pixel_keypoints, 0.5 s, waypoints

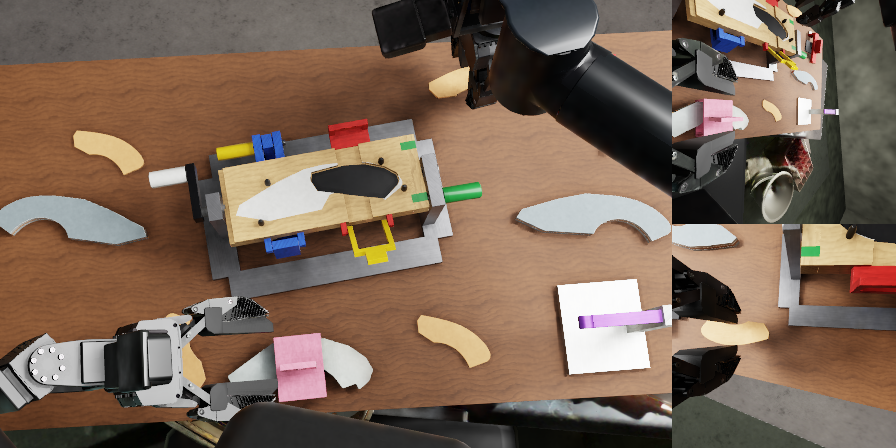R 164 -183 1025, 0 21 98, -23 -95 21, 29. L -72 140 881, 82 4 58, 10 98 -19, 49. Camera 1266, 0 -20 -98

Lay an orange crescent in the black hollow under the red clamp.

R598226316589323340580271338 L328706500435748500430644500
